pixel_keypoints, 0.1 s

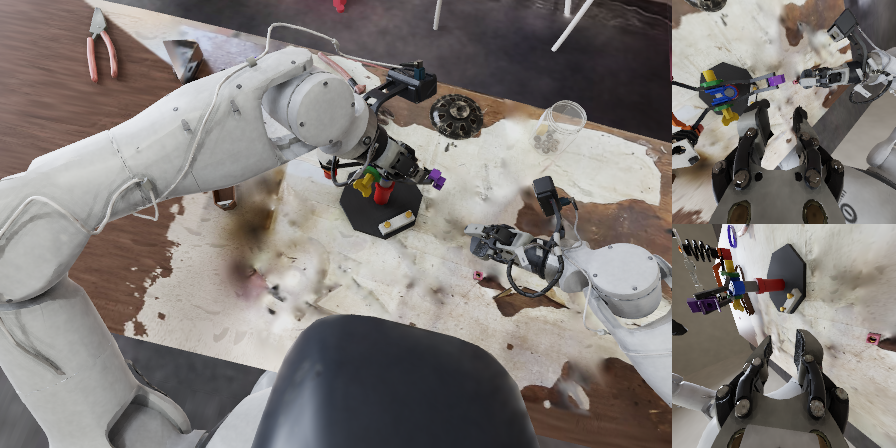R 251 19 746, -60 -27 75, 58 50 65, 30. L 120 -84 640, 64 22 74, 58 49 -65, 29. Camera 868, 0 -32 -95

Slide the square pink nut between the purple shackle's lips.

R699545502631511515646533512 L532382500589434496566413501
